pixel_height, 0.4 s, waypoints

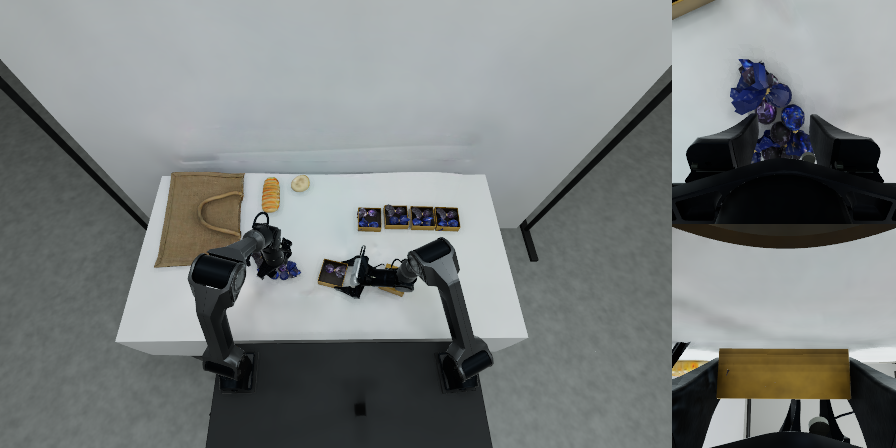R 19 1120 415, -85 48 22, -25 0 -97, 85. L -190 1065 422, -1 100 -3, -56 -3 -82, 49. Camera 1141, 0 88 48, 100 0 0

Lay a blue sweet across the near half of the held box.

R342276019499499498498 L270269071502512500501
